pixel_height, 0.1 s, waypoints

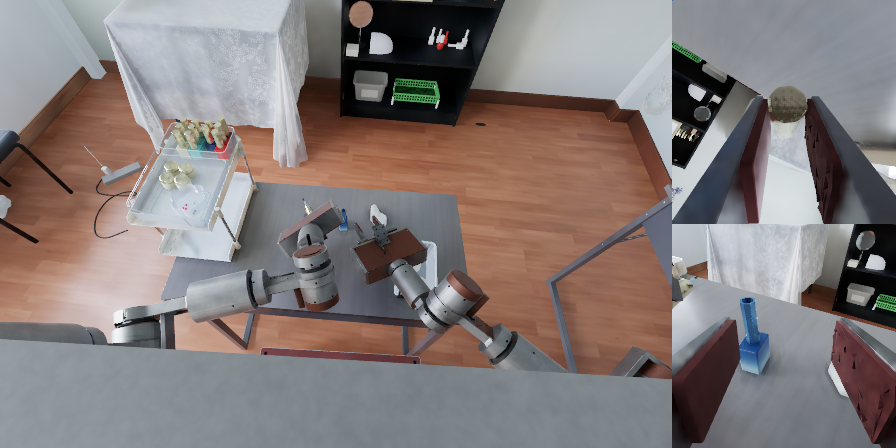R 77 691 433, -36 30 88, 92 -1 38, 45. L -67 711 473, -8 67 73, -83 36 -42, 16. Base. Head 3 58. Camera 790, 0 85 53, 100 0 0

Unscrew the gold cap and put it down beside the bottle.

R366224099499501500500 L310219065500511512493 B500500500 E500500
